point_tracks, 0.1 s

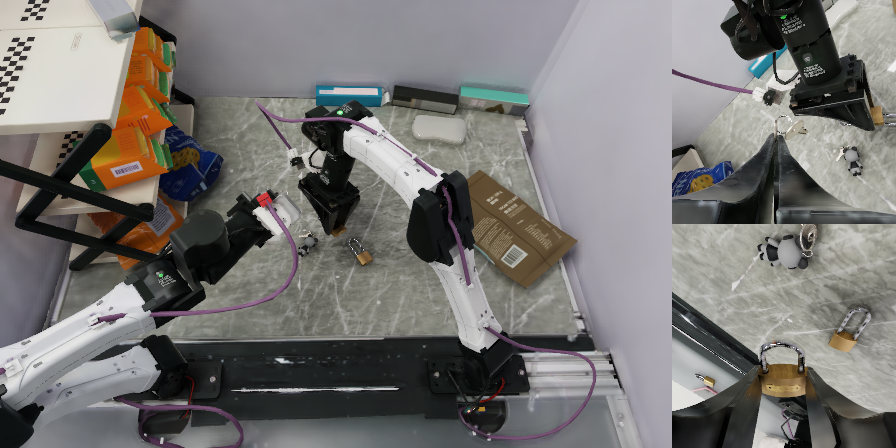R -8 -3 964, -26 68 69, 69 -37 62, 37. L -106 -46 792, 58 -64 50, 66 73 17, 1. Camera 943, 4 -51 -86
0: (348.0, 180.2, 0.881)
1: (322.9, 227.4, 0.946)
2: (341.5, 217.7, 0.981)
10: (227.2, 243.2, 0.732)
11: (279.6, 201.9, 0.794)
12: (271.3, 193.0, 0.790)

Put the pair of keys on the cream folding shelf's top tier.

0: (325.6, 200.6, 0.878)
1: (312.8, 239.9, 0.964)
2: (319.7, 235.6, 0.975)
10: (217.3, 236.2, 0.721)
11: (271.1, 195.5, 0.784)
12: (262.5, 187.8, 0.784)
